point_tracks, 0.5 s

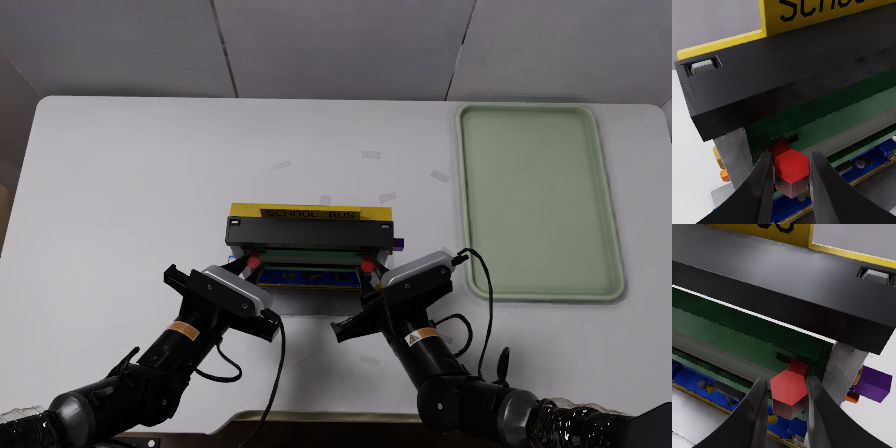R 46 64 782, -37 -59 72, 91 -38 16, 19. L -116 60 780, 43 -56 70, 88 45 -17, 18. Camera 929, 1 -37 -93
0: (410.6, 334.8, 0.697)
1: (356.8, 276.2, 0.779)
2: (382.5, 265.0, 0.786)
10: (197.7, 328.9, 0.696)
11: (262.7, 274.3, 0.777)
12: (238.7, 261.2, 0.783)

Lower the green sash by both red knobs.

0: (411.5, 333.7, 0.698)
1: (354.8, 276.2, 0.779)
2: (386.1, 262.5, 0.787)
10: (194.1, 328.5, 0.699)
11: (260.7, 274.6, 0.780)
12: (230.7, 259.0, 0.788)
